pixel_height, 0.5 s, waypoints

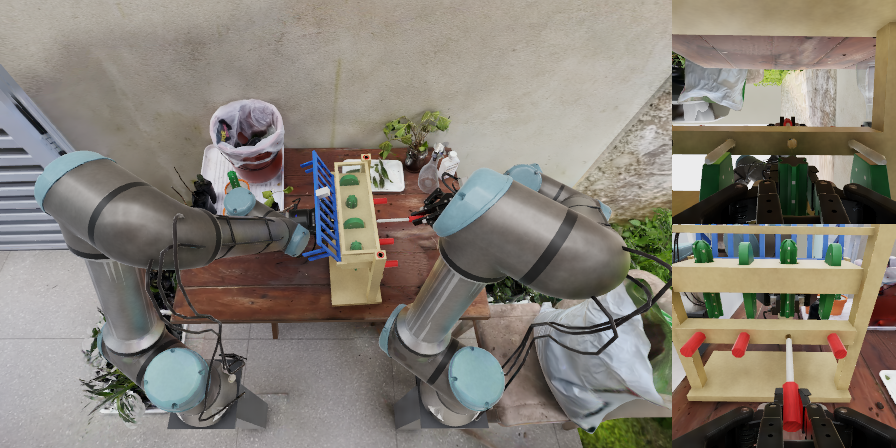R 226 891 562, -86 50 -7, -7 1 100, 17. L 43 867 548, 100 -7 7, -7 0 100, 27. Camera 1036, 0 85 52, 100 0 0

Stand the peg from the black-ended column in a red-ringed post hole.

R419219144500500500483 L352218168500500500499
